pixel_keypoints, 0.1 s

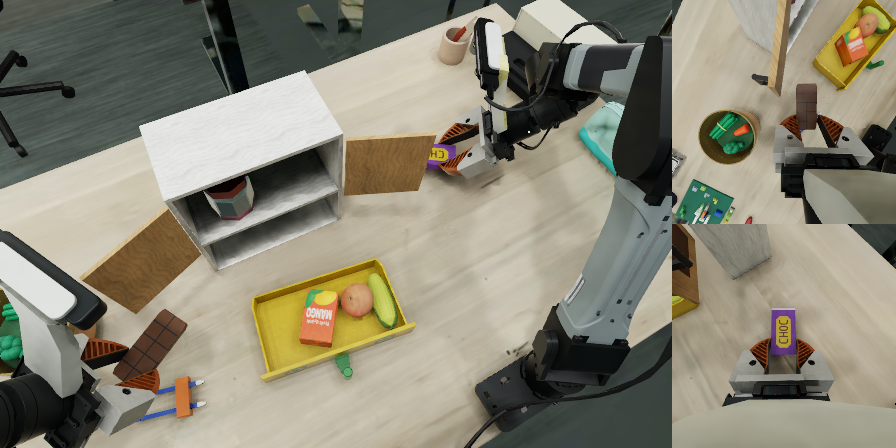R 207 -128 768, -69 30 66, 12 -85 51, 50. L -255 180 510, 25 8 96, 83 49 -26, 42. Camera 659, 0 -46 -89

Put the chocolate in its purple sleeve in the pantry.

R682373438617442448614396444 L202768500307735504281702496
